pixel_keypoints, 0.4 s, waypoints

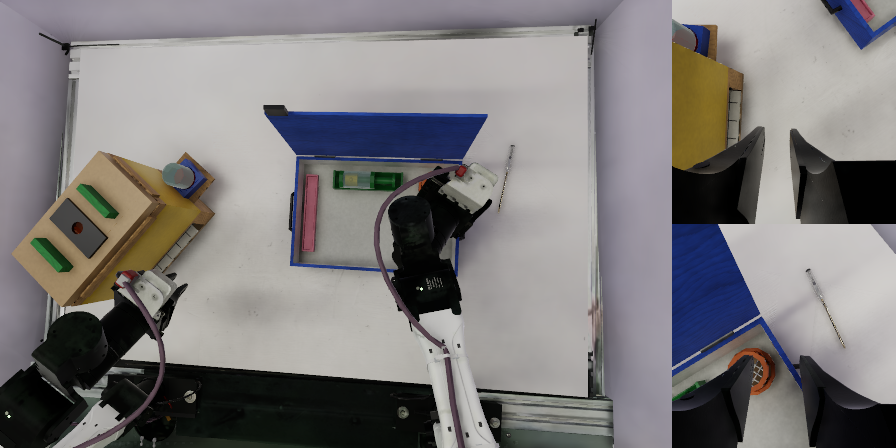R 207 -62 739, 56 -69 45, 81 57 -13, 39. L -262 96 710, 47 -61 64, 79 61 0, 21. Camera 896, -13 -5 -99

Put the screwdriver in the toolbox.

R649516469651431490680449490 L283673500350598500332577500
